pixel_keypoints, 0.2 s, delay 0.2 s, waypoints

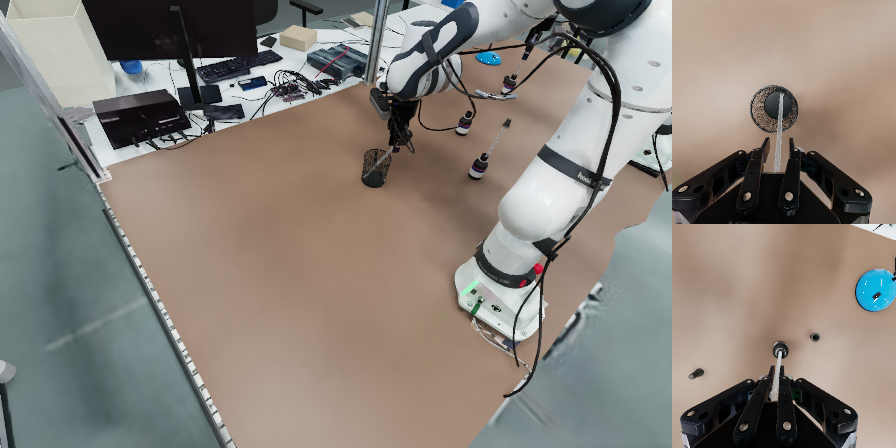R 835 -741 1456, -7 60 80, 57 -63 53, 10. L 185 -249 1049, -7 64 76, -24 -75 61, 33. Camera 755, 8 -64 -76

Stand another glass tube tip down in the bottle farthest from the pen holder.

R702211507687254509687252504 L566332500556377497560390503
